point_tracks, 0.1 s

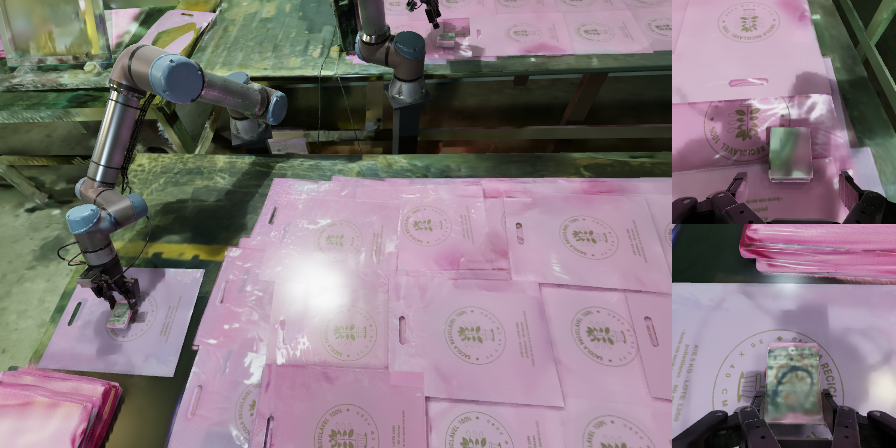R -629 240 1159, 7 86 51, -99 0 13, 57. L 441 -871 1697, 50 57 65, -23 82 -53, 87. Camera 1051, -10 -56 -82
0: (108.8, 273.1, 1.098)
1: (135.5, 305.6, 1.154)
2: (111.6, 304.8, 1.164)
10: (428.2, -3.3, 1.619)
11: (436.7, 29.7, 1.668)
12: (439.1, 16.3, 1.725)

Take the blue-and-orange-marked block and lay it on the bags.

0: (107.9, 274.1, 1.100)
1: (128.2, 306.4, 1.159)
2: (116.9, 306.0, 1.163)
10: (427.3, -1.5, 1.625)
11: (435.9, 31.3, 1.675)
12: (438.1, 18.0, 1.732)
